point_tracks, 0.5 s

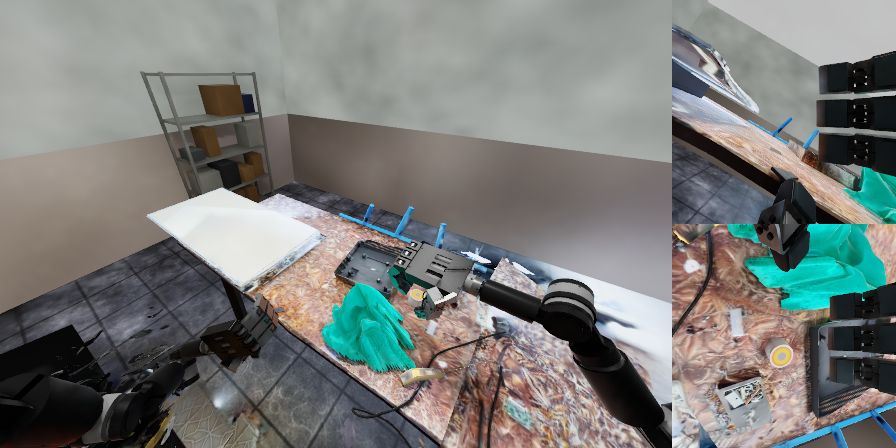R 216 207 629, 20 75 63, 16 60 -78, 52, tips -113 -61 134, -116 -120 135, -92 -140 136, -67 -157 128. L -211 294 730, 28 -35 89, 40 -80 -44, 33, tips -111 67 130, -102 104 129, -78 123 129, -55 142 122. Base. Camera 679, 0 -83 -55
0: (414.8, 272.3, 0.554)
1: (408.9, 288.5, 0.657)
2: (420.2, 311.1, 0.601)
3: (-0.113, -0.061, 0.134)
4: (-0.116, -0.120, 0.135)
5: (-0.092, -0.140, 0.136)
6: (-0.067, -0.157, 0.128)
10: (246.2, 347.6, 0.623)
11: (272.2, 310.9, 0.718)
12: (267.8, 321.2, 0.742)
13: (-0.111, 0.067, 0.130)
14: (-0.102, 0.104, 0.129)
15: (-0.078, 0.123, 0.129)
16: (-0.055, 0.142, 0.122)
base: (0.000, 0.000, 0.000)

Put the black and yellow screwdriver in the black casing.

0: (424.7, 322.4, 0.490)
1: (419.9, 329.8, 0.594)
2: (432.4, 359.8, 0.539)
4: (-0.115, -0.120, 0.135)
5: (-0.091, -0.140, 0.136)
6: (-0.066, -0.157, 0.128)
10: (245.9, 346.8, 0.622)
11: (272.3, 310.4, 0.717)
12: (267.8, 320.6, 0.740)
base: (0.000, 0.000, -0.004)
